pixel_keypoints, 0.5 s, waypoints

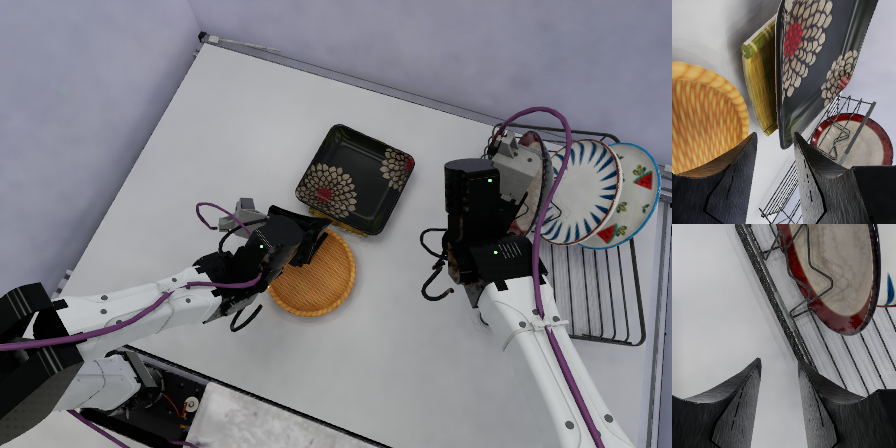R 249 -15 655, 51 -37 78, 83 45 -33, 29. L -28 7 743, 36 -47 81, 29 -77 -57, 30. Camera 774, 0 -33 -94

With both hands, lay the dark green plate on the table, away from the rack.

R623563542588498532609520580 L457557500489488498482522502
